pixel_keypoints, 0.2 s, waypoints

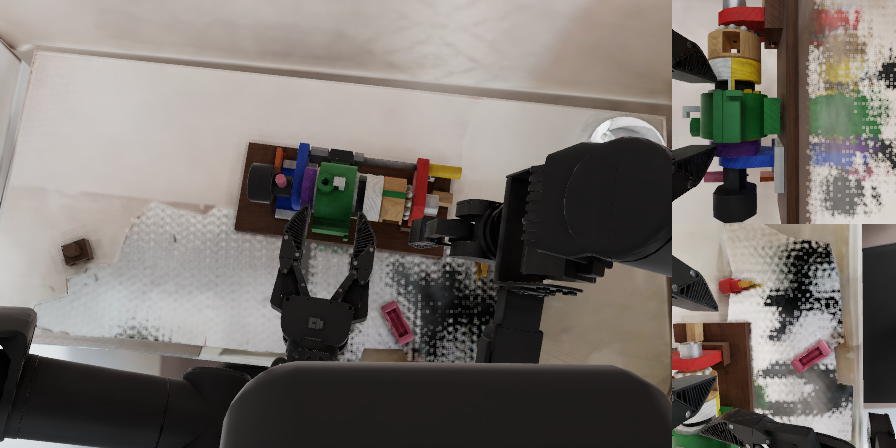R 121 19 751, -18 7 98, -97 -17 -16, 60. L -3 -8 787, 14 -90 41, -99 -14 3, 58. Camera 855, 0 -21 -98

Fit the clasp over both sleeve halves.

R650517500643536500571517499 L471659451458499457522516460
